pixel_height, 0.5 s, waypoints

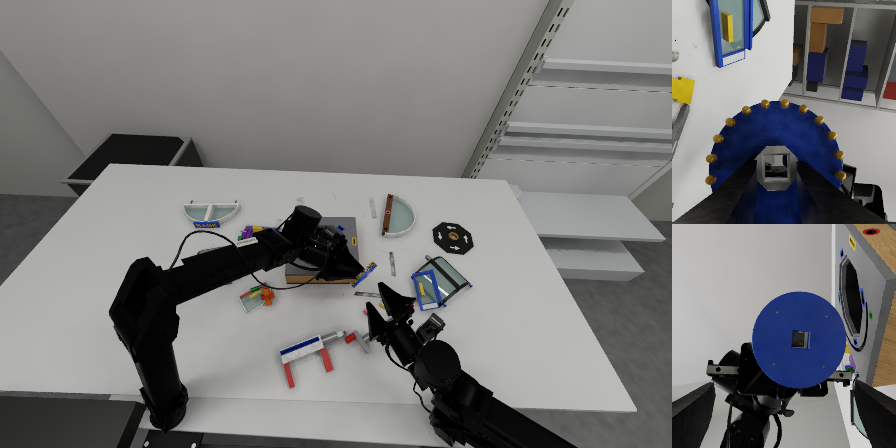R 107 572 266, -46 -1 89, -15 99 -7, 87. L 74 580 333, 92 31 -24, 33 -95 1, 24. Camera 739, 3 77 64, 100 -3 0

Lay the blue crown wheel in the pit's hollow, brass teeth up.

R380288199515485433501 L348249128560487538476
